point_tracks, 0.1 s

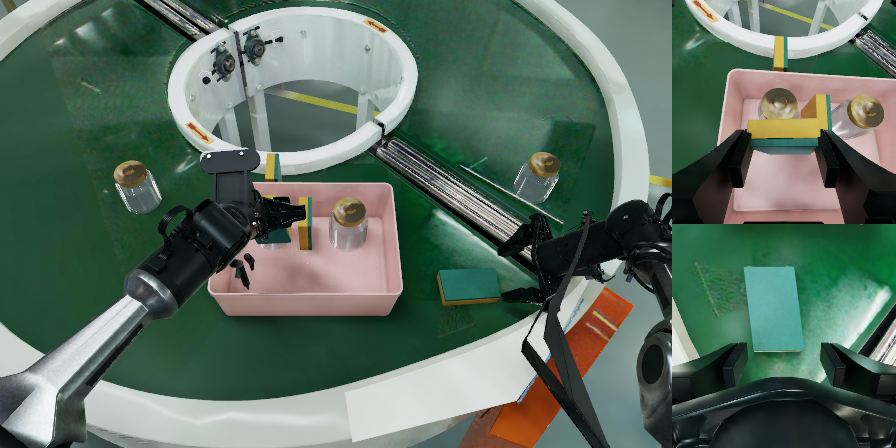R 293 88 814, -49 35 80, 6 -90 43, 69. L -120 -24 726, 5 -16 99, 100 -6 -6, 53. Camera 756, 2 -58 -81
0: (565.7, 254.1, 0.718)
1: (507.1, 299.5, 0.795)
2: (502.3, 250.9, 0.833)
10: (239.2, 220.4, 0.608)
11: (281.9, 207.1, 0.724)
12: (235.5, 210.1, 0.728)

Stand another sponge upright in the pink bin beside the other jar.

0: (553.1, 259.3, 0.740)
1: (498.1, 307.1, 0.809)
2: (490.9, 259.2, 0.852)
10: (244.2, 247.1, 0.659)
11: (281.0, 231.2, 0.776)
12: (240.4, 233.5, 0.779)
